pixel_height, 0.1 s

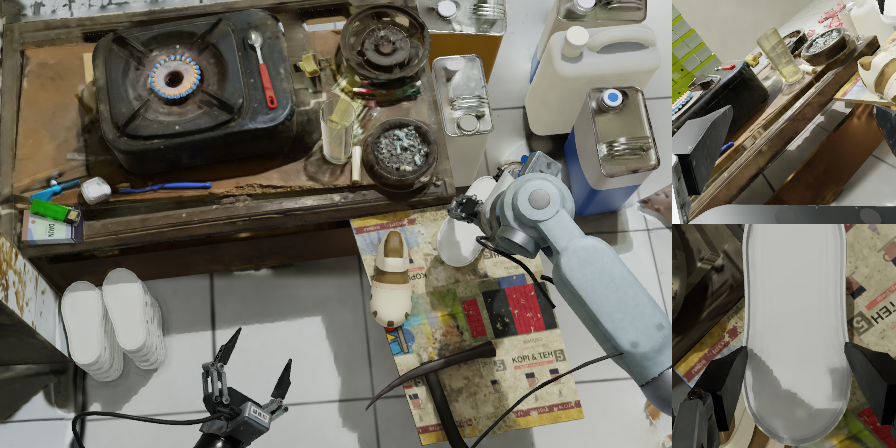R 216 1306 507, -14 95 29, 84 27 -47, 65. L -101 1205 284, 36 13 92, 76 53 -37, 89. Camera 1405, 0 93 36, 100 0 0

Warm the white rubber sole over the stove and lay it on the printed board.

R468225111510483500459 L276345203504502506499
